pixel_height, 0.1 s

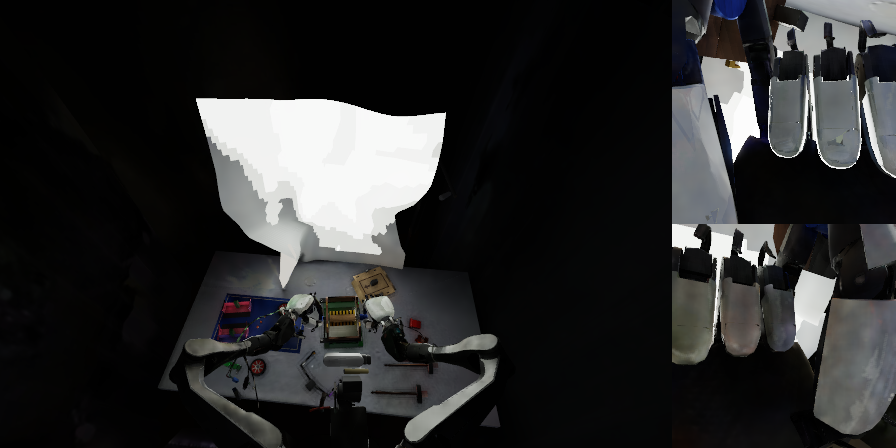R 118 1130 473, -76 63 12, 5 25 -97, 15, tips 44 92 67, 46 51 73, 26 76 6, 41 75 -7, 54 72 -21. L -54 1137 472, 94 34 -6, 6 0 100, 22, tips 45 -94 67, 45 -46 69, 25 -71 7, 30 -78 -18, 50 -69 -22. Camera 1209, 0 77 64, 100 -1 0

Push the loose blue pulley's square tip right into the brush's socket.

R365317077500501501485t500500500i500500500 L320318071500496500478i500501500
